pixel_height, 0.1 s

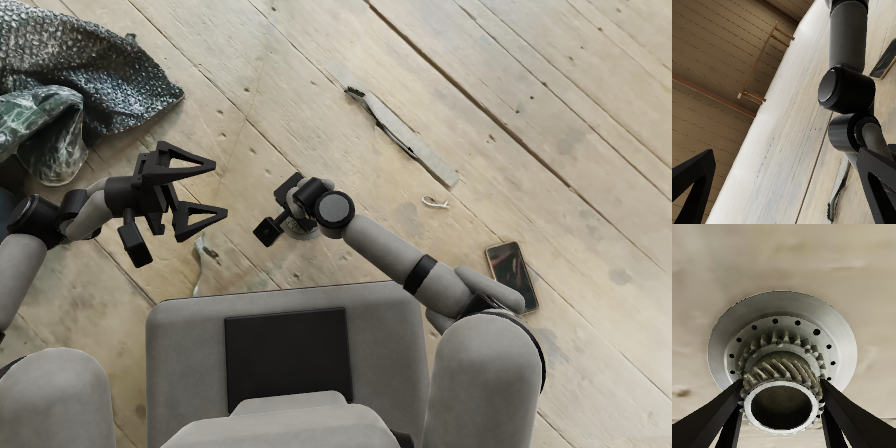R -8 936 211, 1 100 -1, -69 1 72, 47. L -130 626 168, 100 0 8, 5 86 -50, 89. Camera 971, 6 98 19, 100 -6 0

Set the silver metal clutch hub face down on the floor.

R303210036500500501454 L214191345500500500501
